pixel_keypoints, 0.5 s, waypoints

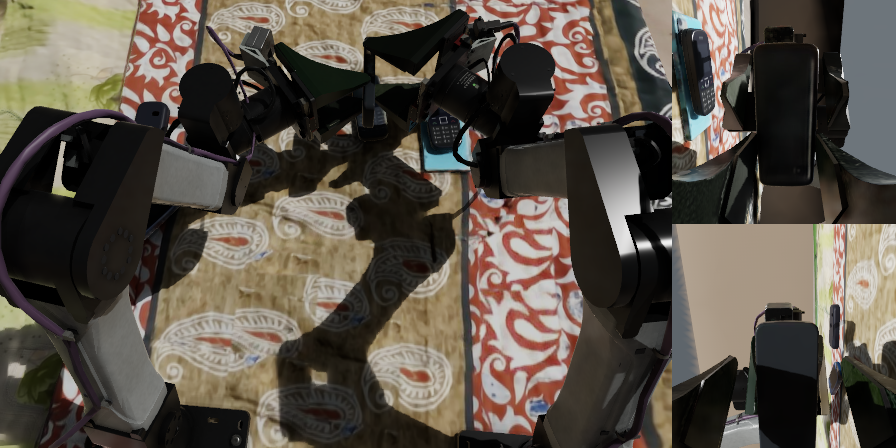R 53 -206 623, -76 -59 28, 4 37 93, 85. L 28 -171 609, 85 -51 17, -4 -37 -93, 47. Camera 646, -4 -35 -94

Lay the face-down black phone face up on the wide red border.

R614339500540248546540284459 L442366498522292532522309465
